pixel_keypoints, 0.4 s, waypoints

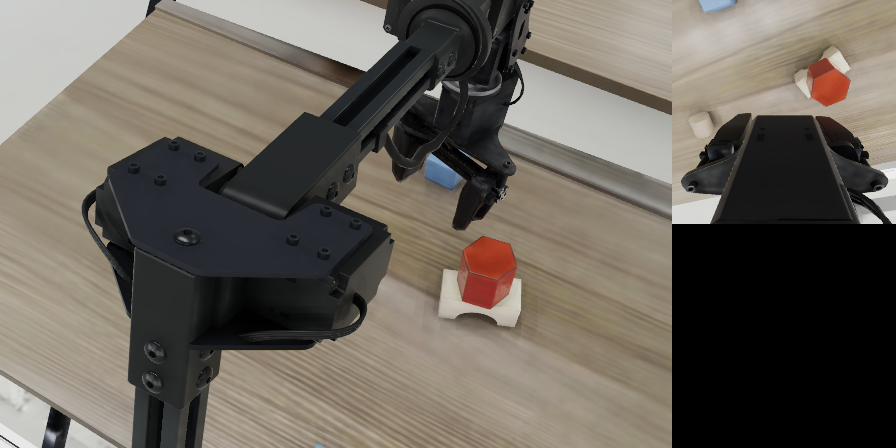R 74 -26 611, -12 70 71, 66 59 -47, 51. Camera 583, 0 -61 -79

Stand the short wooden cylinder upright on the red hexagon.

R503182644412356574476433579
